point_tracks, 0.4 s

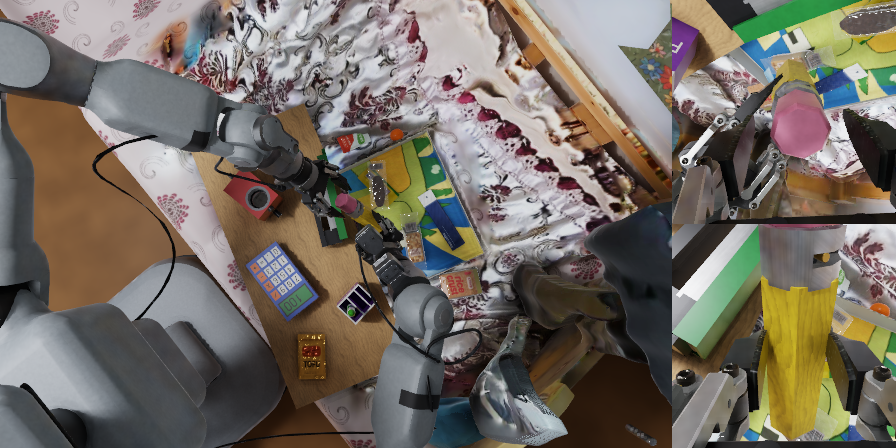R 68 -11 1198, -25 -55 80, 71 -66 -24, 37. L 19 -44 1142, 58 35 73, 21 -94 28, 56. Camera 1390, -1 -5 -100
0: (385.2, 251.5, 1.102)
1: (358.1, 227.3, 1.205)
2: (377.1, 209.9, 1.191)
10: (309.0, 178.5, 1.054)
11: (348.9, 185.5, 1.153)
12: (341.3, 219.8, 1.131)

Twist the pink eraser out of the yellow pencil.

0: (385.2, 251.5, 1.102)
1: (364.2, 221.7, 1.200)
2: (370.9, 215.6, 1.196)
10: (310.0, 179.1, 1.057)
11: (349.6, 186.8, 1.155)
12: (342.5, 219.3, 1.135)
